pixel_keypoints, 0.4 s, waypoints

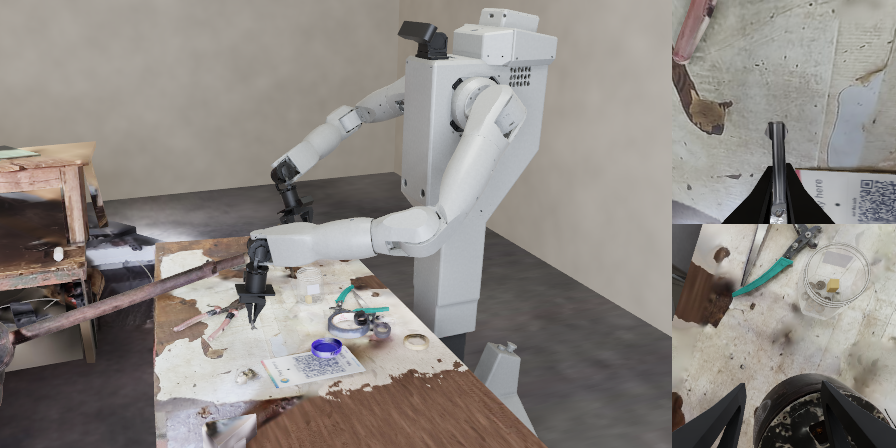R -111 28 2150, 34 94 -3, -81 27 -52, 55. L -232 261 1777, -13 95 30, 96 4 28, 9. Camera 948, 0 -94 -34

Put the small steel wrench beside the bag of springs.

R479476506490523522481531518 L410619482410679482403680482
